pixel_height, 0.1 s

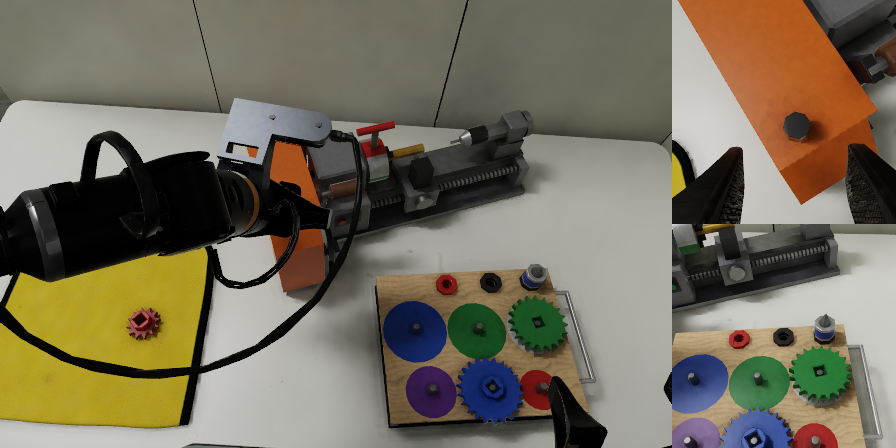R 237 441 97, -8 50 86, 100 7 5, 100. L -76 488 317, 14 82 56, 97 -1 -23, 41. Camera 708, 0 86 51, 100 0 0

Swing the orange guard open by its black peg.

L270201218500500500499
